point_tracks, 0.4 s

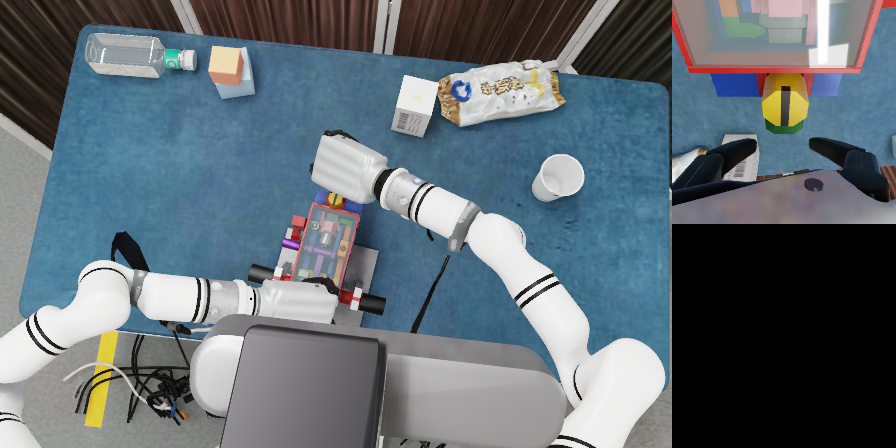R 15 -90 1002, 9 -10 99, -97 -25 6, 43, tips -10 68 130, -9 132 136, -15 88 81, -33 87 76, -52 92 73. L -46 129 944, 7 -1 100, 97 24 -7, 23, tips -7 75 137, -5 122 143, 6 89 89, 23 90 84, 42 97 82. Camera 1105, 0 -21 -98
0: (339.3, 169.5, 0.883)
1: (363.9, 173.2, 1.000)
2: (326.6, 163.8, 1.004)
3: (-0.010, 0.068, 0.130)
4: (-0.009, 0.132, 0.136)
5: (-0.015, 0.088, 0.081)
6: (-0.033, 0.087, 0.076)
7: (-0.052, 0.092, 0.073)
10: (295.6, 321.6, 0.824)
11: (319.8, 312.0, 0.942)
12: (292.8, 305.2, 0.945)
13: (-0.007, 0.075, 0.137)
14: (-0.005, 0.122, 0.143)
15: (0.006, 0.089, 0.089)
16: (0.023, 0.090, 0.084)
17: (0.042, 0.097, 0.082)

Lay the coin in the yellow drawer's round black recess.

0: (339.2, 169.6, 0.883)
1: (365.7, 173.7, 1.000)
2: (324.8, 163.3, 1.004)
4: (-0.009, 0.131, 0.136)
10: (297.4, 323.2, 0.835)
11: (319.0, 313.1, 0.954)
12: (296.5, 307.4, 0.956)
14: (-0.005, 0.121, 0.143)
